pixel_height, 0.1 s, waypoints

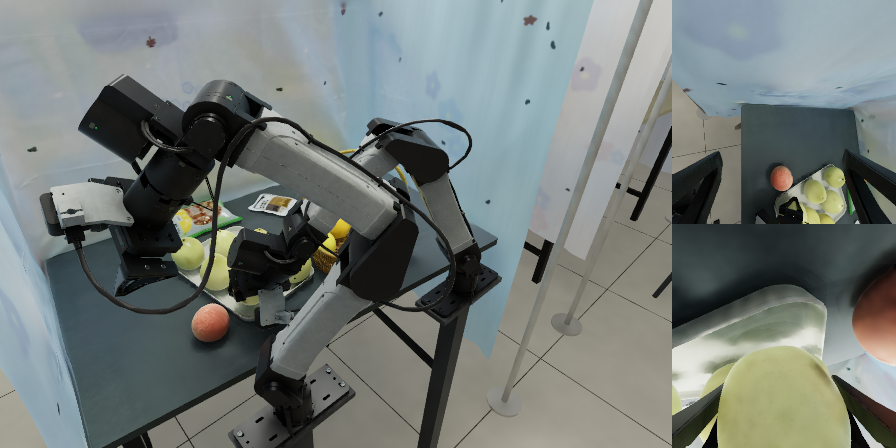R -191 666 709, -54 74 41, -79 -27 -55, 72. L -283 355 437, -67 75 -1, -49 -43 76, 97. Camera 719, 0 58 82, 100 1 0

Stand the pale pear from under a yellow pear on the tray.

R248293040500499501490 L112256363500501500499
